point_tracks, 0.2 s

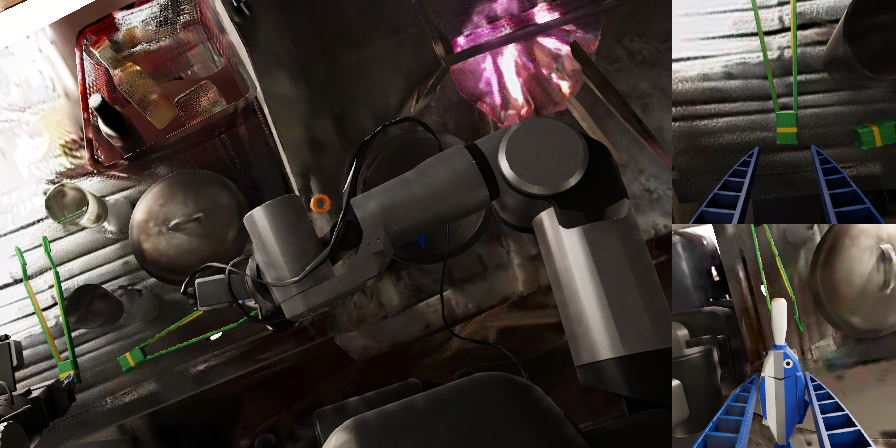R -102 105 876, -24 24 94, -18 -96 20, 46. L -474 271 970, -10 -8 99, 94 -33 7, 50. Camera 1001, 0 -20 -98
0: (280.4, 282.2, 0.763)
1: (272.2, 315.4, 0.869)
2: (265.2, 272.5, 0.882)
10: (21.6, 415.1, 0.851)
11: (73.5, 378.6, 0.973)
12: (32.4, 393.3, 0.968)

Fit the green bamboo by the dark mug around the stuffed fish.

0: (280.5, 282.3, 0.763)
1: (269.8, 300.8, 0.874)
2: (267.5, 287.0, 0.878)
10: (28.9, 409.3, 0.872)
11: (79.0, 374.2, 0.993)
12: (38.5, 388.6, 0.988)
